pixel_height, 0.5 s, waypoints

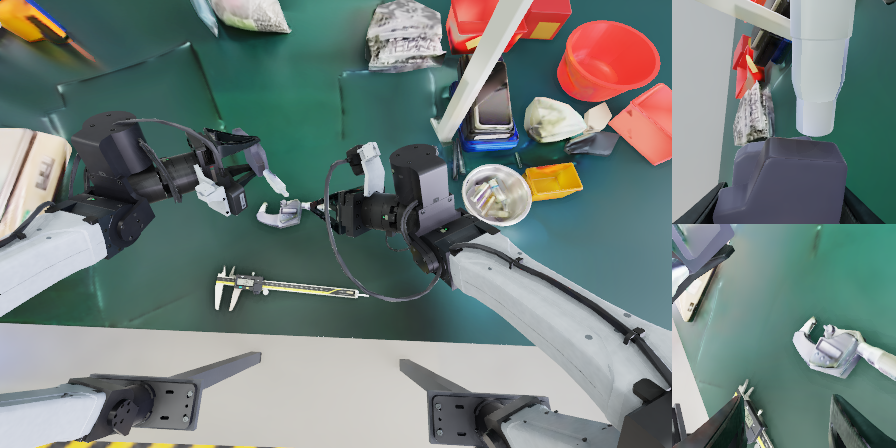R -29 485 196, -83 46 30, 55 69 46, 42. L -148 441 268, 83 30 46, -5 87 -48, 49. Camera 624, -2 95 31, 100 2 0

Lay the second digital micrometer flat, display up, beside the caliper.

R332217158466501542501 L288175176523538489457
